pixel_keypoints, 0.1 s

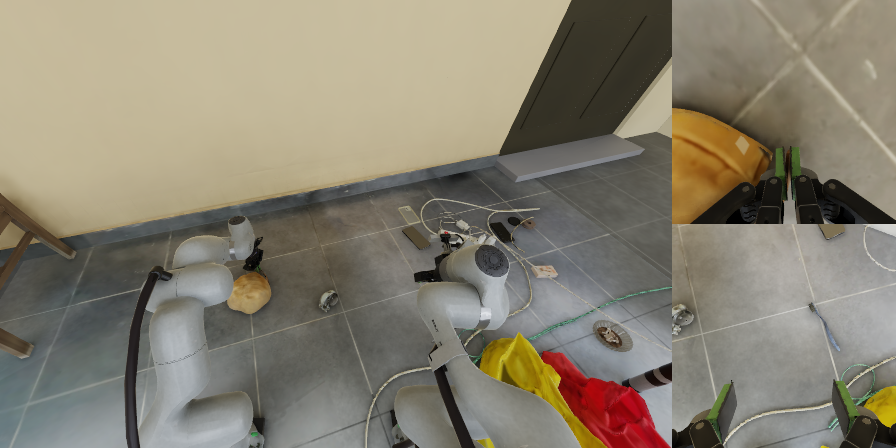R 313 174 877, -1 29 96, 100 -6 3, 88. L -392 221 1352, 2 69 72, 43 -66 62, 7. Camera 1154, -1 -70 -72

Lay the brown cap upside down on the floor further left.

L420542498426564494424566502
